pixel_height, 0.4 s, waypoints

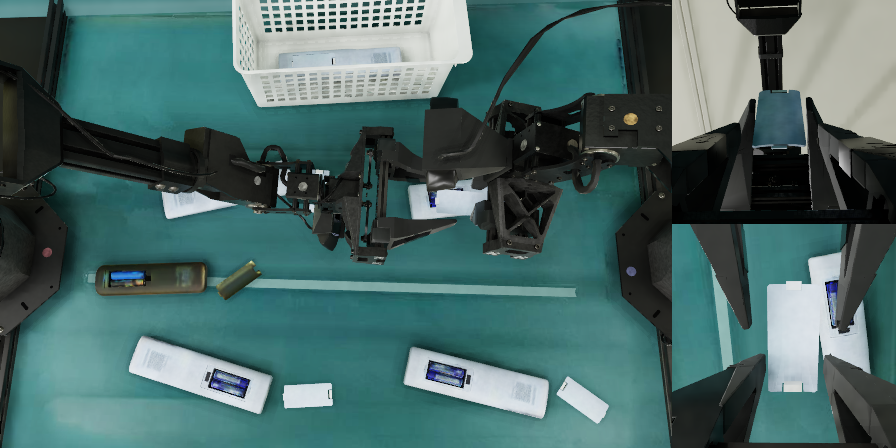R 156 643 202, -25 97 3, 9 -1 100, 27. L 119 654 207, 100 0 -8, 8 -1 100, 40. Camera 809, 0 96 26, 100 0 0

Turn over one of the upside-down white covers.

R477201167500500500494 L442200155500500500488
